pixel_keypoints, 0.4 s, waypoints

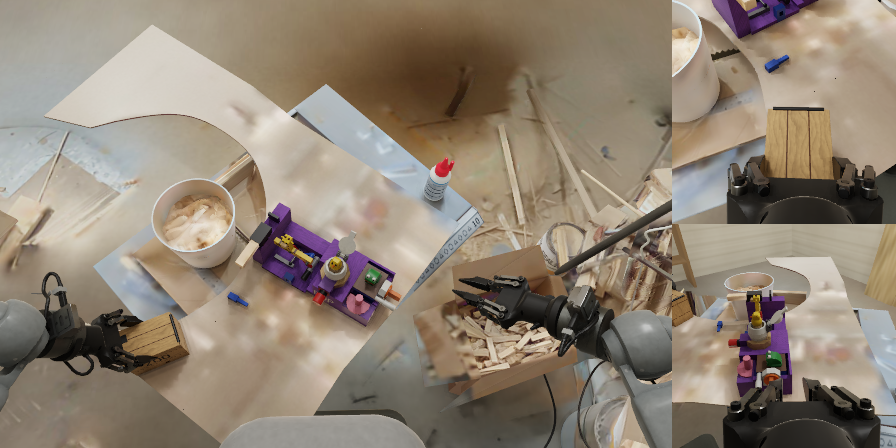R 227 114 980, -70 -18 69, 55 -74 37, 25. L -364 227 1045, 44 20 88, 40 83 -39, 71. Camera 1113, 1 -44 -90

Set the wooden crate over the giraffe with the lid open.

R686621500619606501629581499 L261664478316685487310649472
